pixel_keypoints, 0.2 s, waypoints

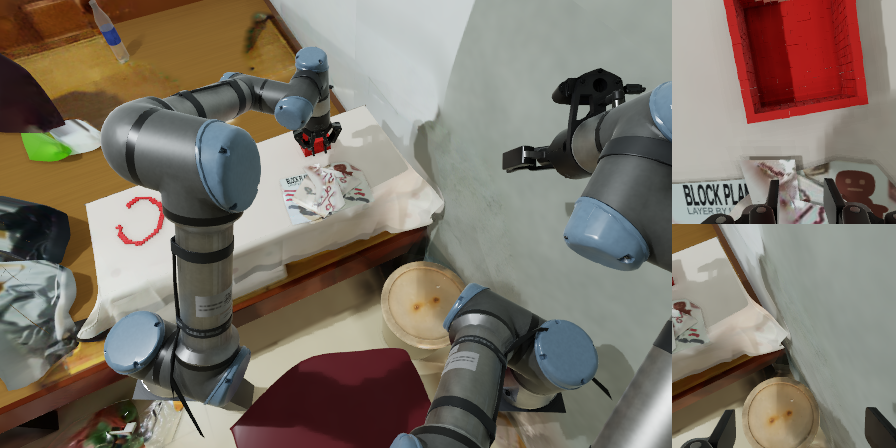R 341 -98 670, 0 2 100, 100 2 0, 87. L -51 -220 1159, 2 51 86, 97 -21 11, 34. Camera 963, -2 -51 -86

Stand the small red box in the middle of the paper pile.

R739394500665414500730417500 L459310531473351530453361526
